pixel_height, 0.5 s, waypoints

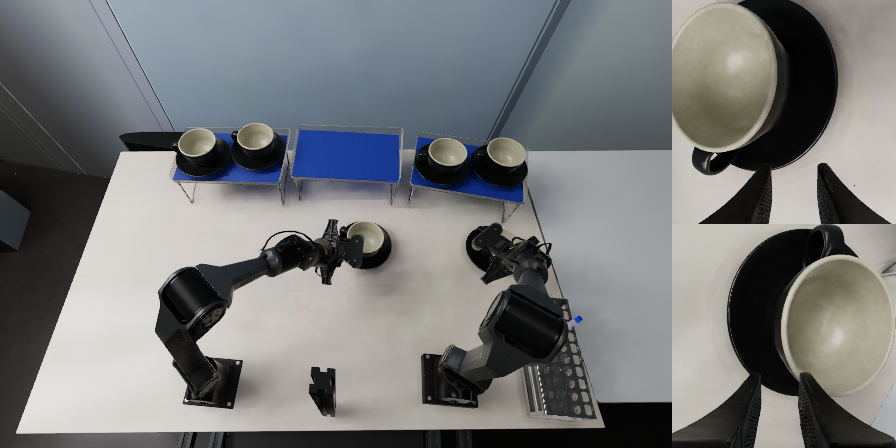R 431 887 407, 14 91 40, 77 -35 53, 23. L 10 895 431, 36 87 34, -11 40 -91, 23. Camera 986, 0 86 50, 100 0 0

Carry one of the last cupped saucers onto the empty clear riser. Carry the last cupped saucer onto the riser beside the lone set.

R489276067519467453499 L338264064546539508499
